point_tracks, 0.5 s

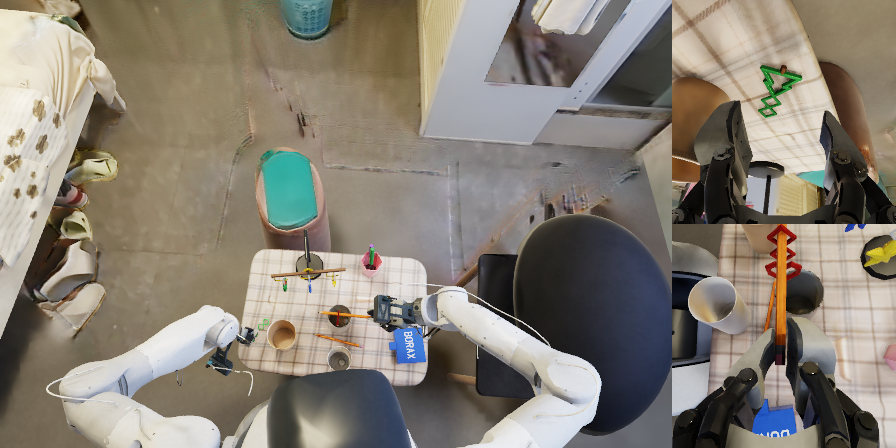R 99 266 1232, -82 20 53, 8 -89 45, 7. L -285 339 1347, 12 31 94, -88 -41 24, 57. Camera 1433, 2 -42 -91
0: (409.1, 313.5, 1.168)
1: (370.5, 321.9, 1.226)
2: (370.9, 312.4, 1.238)
10: (231.5, 329.8, 1.234)
11: (234.5, 327.0, 1.357)
12: (255.0, 338.7, 1.338)

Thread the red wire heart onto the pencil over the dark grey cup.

0: (409.0, 308.5, 1.178)
1: (371.1, 316.0, 1.238)
2: (371.4, 309.2, 1.247)
10: (235.9, 327.7, 1.237)
11: (235.0, 327.4, 1.356)
12: (256.8, 337.9, 1.342)
